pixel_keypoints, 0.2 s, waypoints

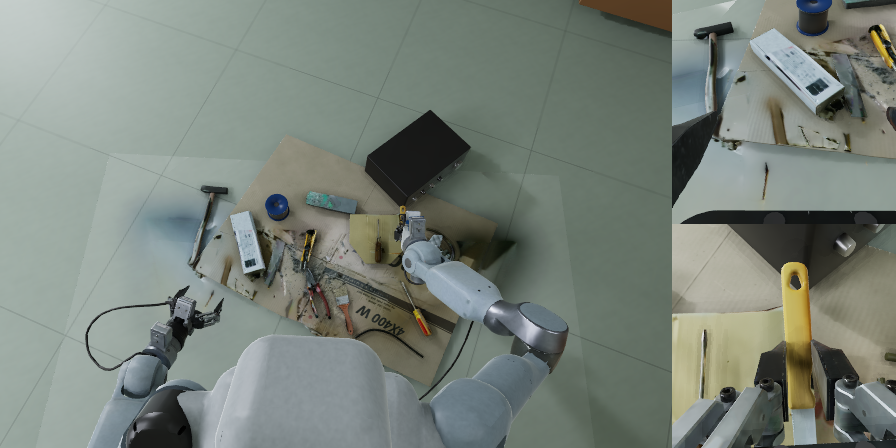R 219 1 1476, -2 -31 95, 100 -1 2, 17. L -356 188 1258, 25 -52 82, 95 32 -8, 101. Camera 1461, 1 -35 -94

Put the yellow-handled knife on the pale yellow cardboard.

R574520505564501505570501504
